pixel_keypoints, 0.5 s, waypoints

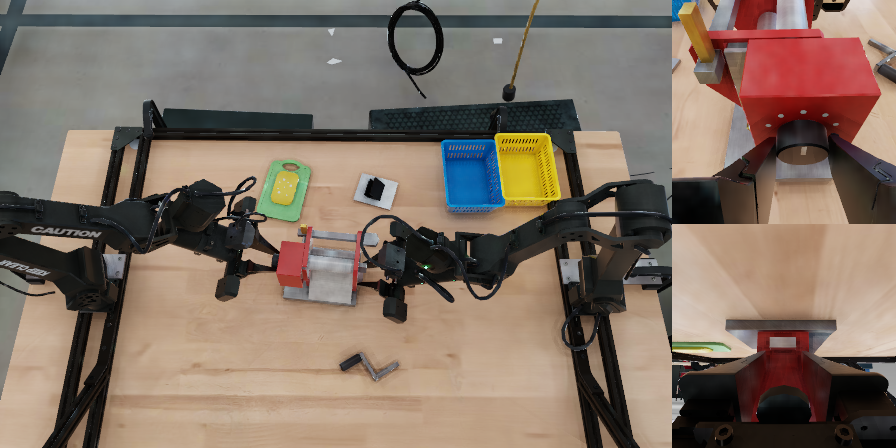R 54 96 1036, -80 15 58, -12 91 -40, 32. L -112 66 979, 81 32 48, -12 90 -41, 28. Camera 1028, -1 -41 -91

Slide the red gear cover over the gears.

R585566500530559499527594501 L377517504437556509440541498
